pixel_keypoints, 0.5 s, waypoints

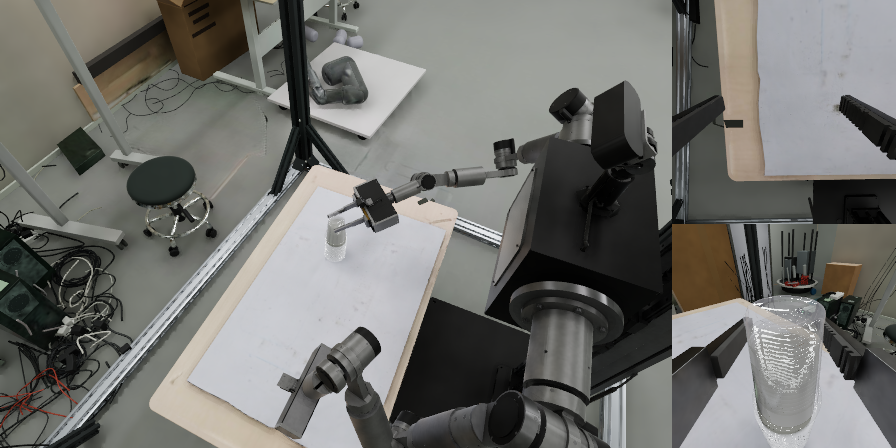R -4 -5 1165, -92 40 -4, -35 -74 57, 52. L -89 381 850, -26 48 84, 43 -72 55, 92. Camera 1111, 0 -61 -79

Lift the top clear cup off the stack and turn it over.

R538436420503473420495450418 L471749500
